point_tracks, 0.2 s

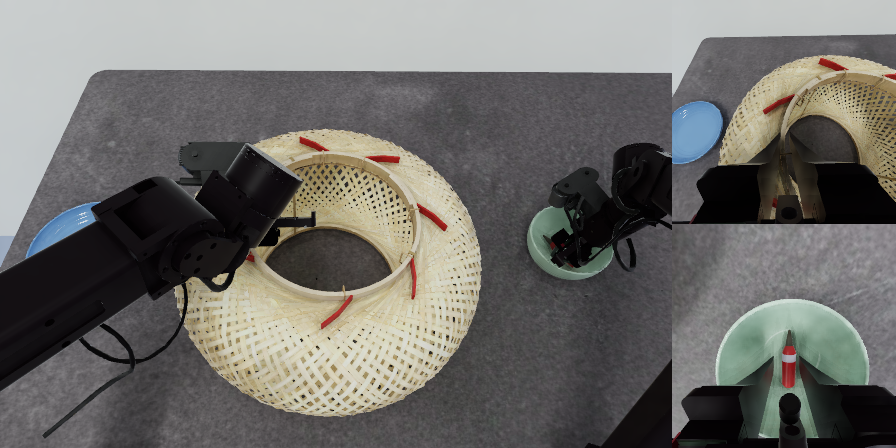R 385 46 776, -14 40 91, 82 -46 33, 32. L -113 -12 593, -4 -16 99, 100 -2 4, 11. Camera 700, 1 -54 -84
0: (612.3, 222.5, 0.667)
1: (553.4, 258.6, 0.768)
2: (573.6, 243.6, 0.785)
10: (231.8, 231.1, 0.475)
11: (260.3, 214.7, 0.594)
12: (236.5, 215.0, 0.592)

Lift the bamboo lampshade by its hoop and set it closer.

0: (611.2, 223.9, 0.671)
1: (553.7, 259.3, 0.772)
2: (573.2, 245.2, 0.788)
10: (232.4, 233.1, 0.482)
11: (256.2, 212.6, 0.600)
12: (240.7, 213.2, 0.599)
